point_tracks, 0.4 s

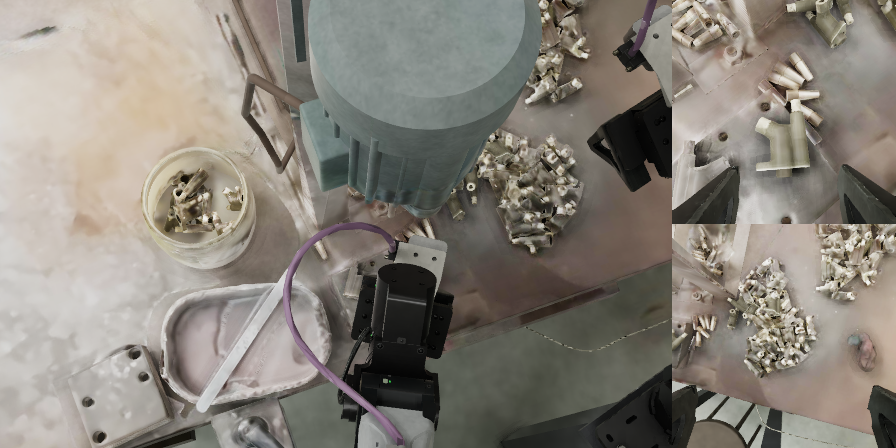R 290 -100 785, -27 -11 96, 83 -52 18, 90. L 83 77 970, 15 -37 92, 97 22 -7, 50. Camera 1026, 0 -29 -96
0: (729.0, 117.7, 0.670)
1: (593.0, 148.4, 0.775)
2: (680.5, 91.5, 0.795)
10: (398.3, 339.4, 0.860)
11: (435.2, 295.4, 0.968)
12: (377.2, 282.1, 0.972)

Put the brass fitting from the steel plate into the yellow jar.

10: (393.4, 332.2, 0.895)
11: (432.1, 292.1, 1.001)
12: (377.7, 276.6, 1.007)
